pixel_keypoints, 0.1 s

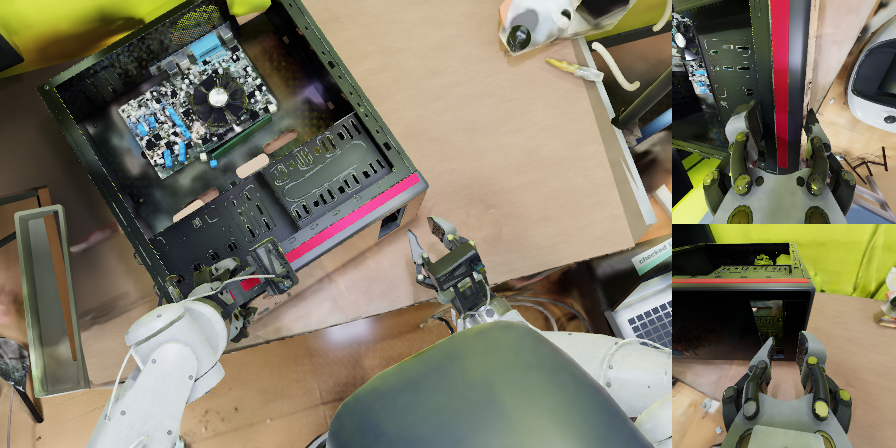R 125 7 1226, -55 -79 27, 83 -54 11, 31. L -138 94 1168, 17 -22 96, 52 85 10, 57. Camera 1330, 0 -20 -98

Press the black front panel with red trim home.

R622628506566541515577529512 L375642500408616498395583502
